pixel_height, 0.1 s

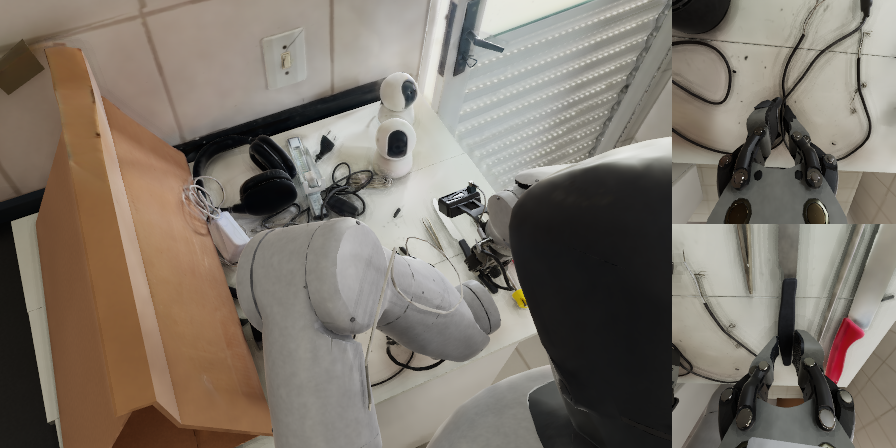R 262 934 524, -8 98 16, 90 0 44, 18. L 111 941 420, -19 90 39, 88 -2 48, 2. Camera 956, 0 83 55, 100 0 0

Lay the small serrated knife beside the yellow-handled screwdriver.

R480270016500504499482 L401323014498500501498
